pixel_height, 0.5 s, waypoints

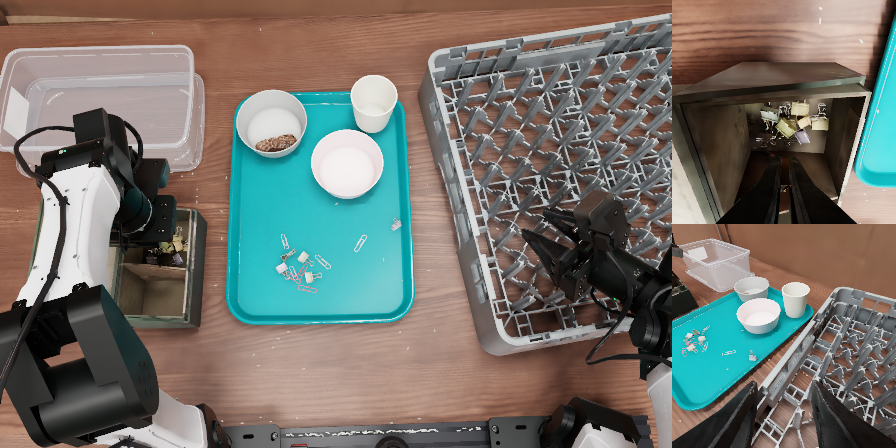R 260 702 219, -62 40 67, 74 2 67, 39. L -278 805 235, 0 100 -3, 100 0 0, 7. Camera 906, -1 95 30, 100 1 0

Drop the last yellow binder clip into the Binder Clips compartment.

R540226204500500500501 L156237100500497499495
